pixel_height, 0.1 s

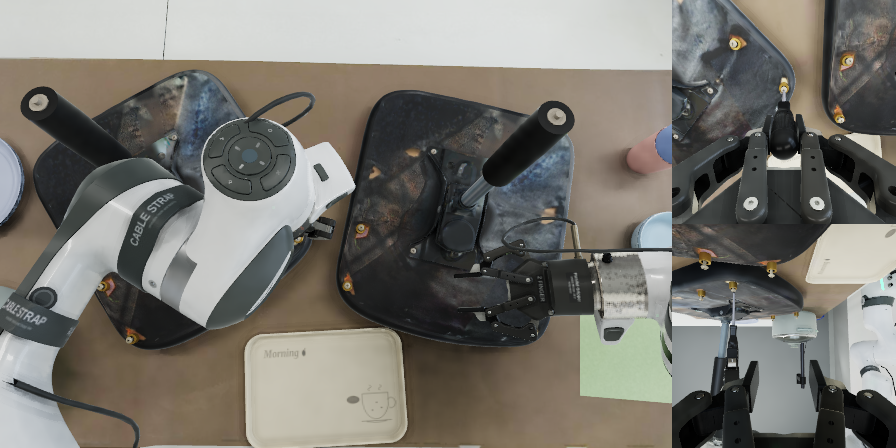R 196 636 -4, -91 42 -6, 6 -1 -100, 45. L -60 654 95, 0 100 -1, 97 0 -26, 26. Camera 874, 1 99 15, 100 -1 0

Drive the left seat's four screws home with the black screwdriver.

R463293238500500500499 L291227219500538500474
